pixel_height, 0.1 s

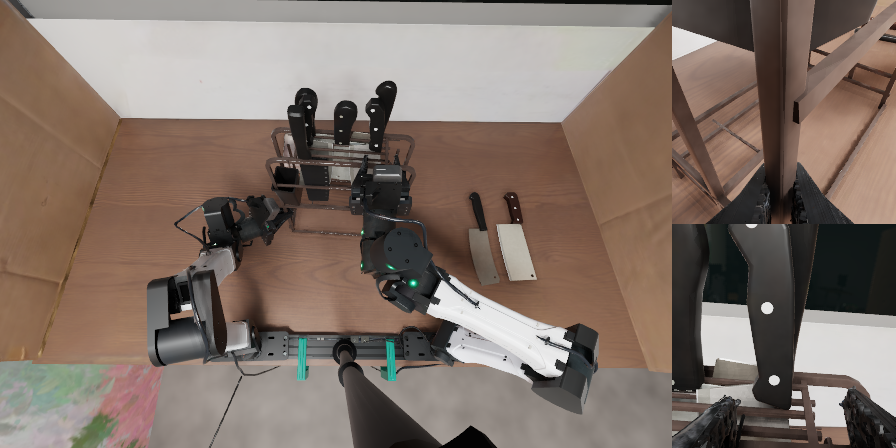R 87 463 309, 5 -12 99, 99 -13 -7, 47. L -118 754 342, 81 26 52, 54 0 -84, 11. Camera 895, 1 93 38, 100 -1 0

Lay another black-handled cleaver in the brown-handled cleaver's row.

R379157454504500505501 L289213137498500499489
